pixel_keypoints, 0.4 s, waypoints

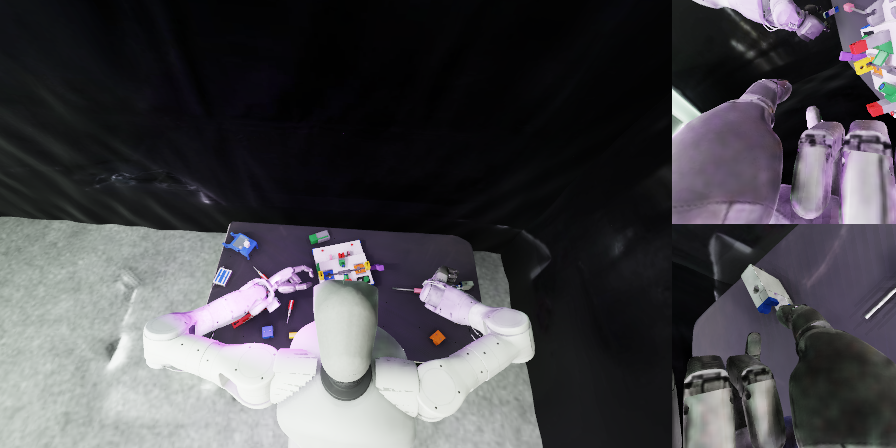R 511 251 1339, 85 23 48, 7 84 -53, 29, tips -40 -76 199, -36 -111 197, -18 -75 99, 1 -78 91, 19 -87 80. L -97 214 1196, 97 21 9, 7 -63 78, 29, tips -44 77 197, -42 114 197, -17 75 101, 3 76 93, 21 82 84. Camera 1324, 2 -53 -85

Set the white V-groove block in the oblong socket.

R607584517624580518628600513t500500500i500500500 L444574500476574504474593496t500500500i500499500
